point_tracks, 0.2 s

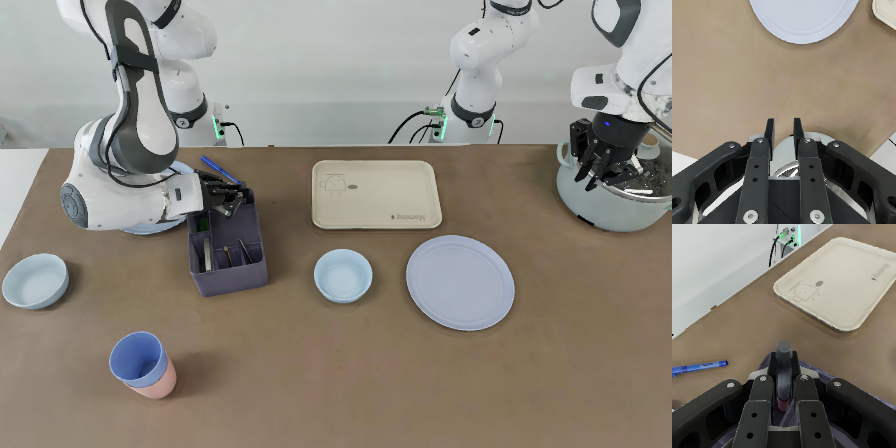R -201 -69 980, 56 -12 82, 67 64 -37, 13. L 430 -76 797, 5 57 82, -46 -71 53, 21. Camera 886, 2 -58 -81
0: (194.1, 195.6, 0.882)
1: (235.7, 186.6, 0.986)
2: (245.2, 196.3, 0.974)
10: (619.0, 127.5, 0.699)
11: (578.8, 171.6, 0.808)
12: (596.8, 187.6, 0.786)

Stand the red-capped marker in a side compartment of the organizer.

0: (193.4, 194.9, 0.882)
1: (236.7, 188.0, 0.984)
2: (242.5, 193.9, 0.976)
10: (618.8, 127.5, 0.699)
11: (578.7, 171.6, 0.808)
12: (596.8, 187.6, 0.786)
